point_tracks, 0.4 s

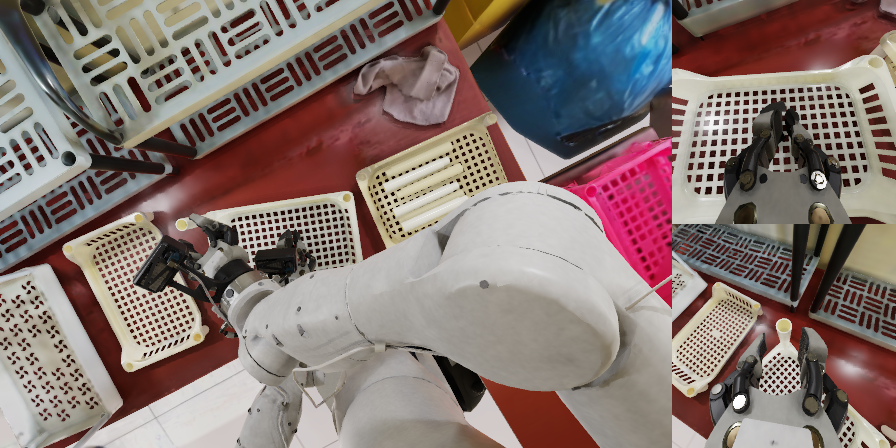R -237 11 564, -69 -57 45, 60 -79 -8, 46. L -89 25 702, -8 -89 45, 100 -9 0, 0. Camera 733, 0 10 -100
0: (233.2, 276.7, 0.511)
1: (181.6, 246.1, 0.567)
2: (204.1, 214.7, 0.562)
10: (294.2, 293.3, 0.647)
11: (297.6, 235.7, 0.702)
12: (287.9, 236.6, 0.702)

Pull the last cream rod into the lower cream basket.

0: (228.7, 269.3, 0.522)
1: (177.8, 239.9, 0.577)
2: (200.1, 208.8, 0.572)
10: (293.7, 293.7, 0.653)
11: (297.2, 237.3, 0.711)
12: (287.6, 238.2, 0.711)
